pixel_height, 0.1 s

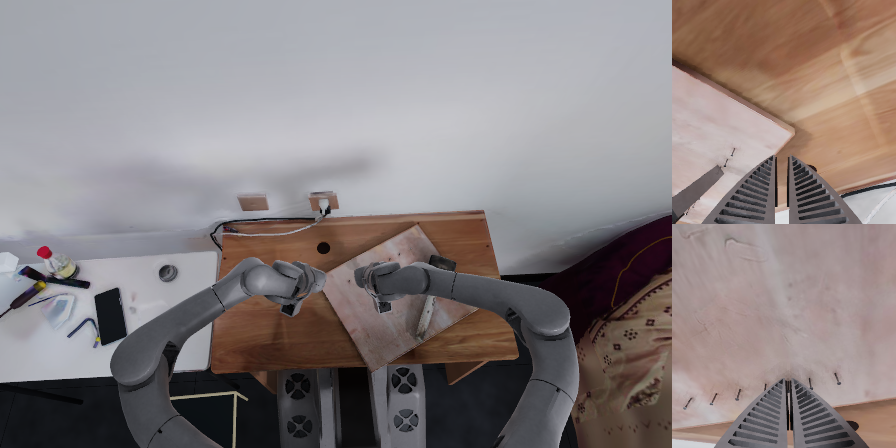R 79 1267 501, -11 90 42, -97 0 -26, 3. L -65 1207 469, 19 90 40, -91 0 42, 11. Camera 1302, -1 88 47, 100 1 0

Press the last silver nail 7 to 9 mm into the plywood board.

R365274035500500500497 L318277094500500500501
